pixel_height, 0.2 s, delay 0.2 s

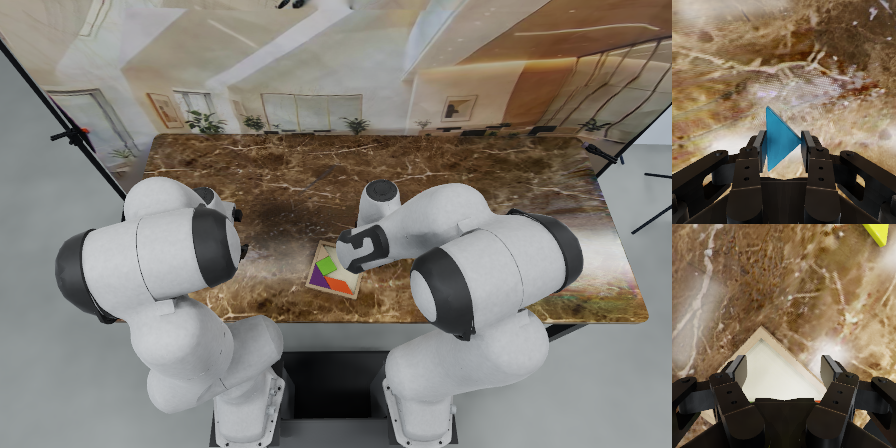R 109 1057 488, 0 100 0, 49 0 -87, 66. L -296 1080 479, 0 100 0, 99 0 -11, 30. Camera 1144, 1 88 48, 100 -1 0

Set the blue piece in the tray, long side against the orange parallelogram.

R383252086500500500506 L247258073500477500470
